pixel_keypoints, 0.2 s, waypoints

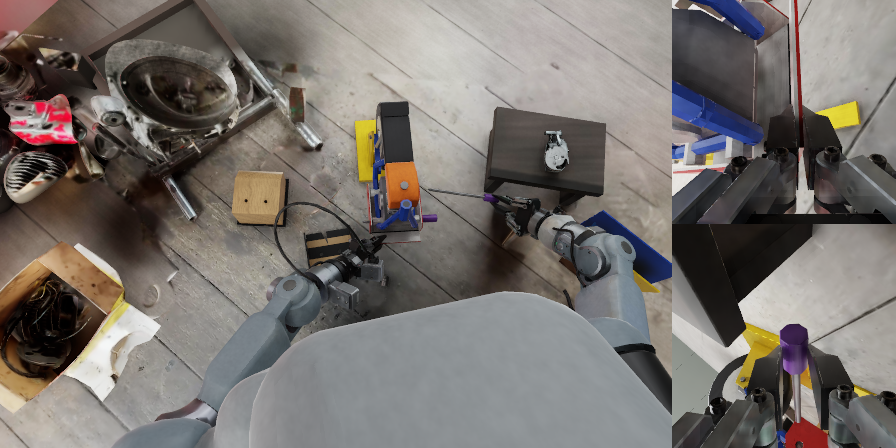R 385 -59 1136, -47 -42 77, -16 90 40, 17. L 112 33 1104, 64 -40 65, 4 87 50, 4. Camera 1203, 0 -24 -97

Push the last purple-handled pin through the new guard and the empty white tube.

R696485495656444487655454484 L516555500547525498547516501
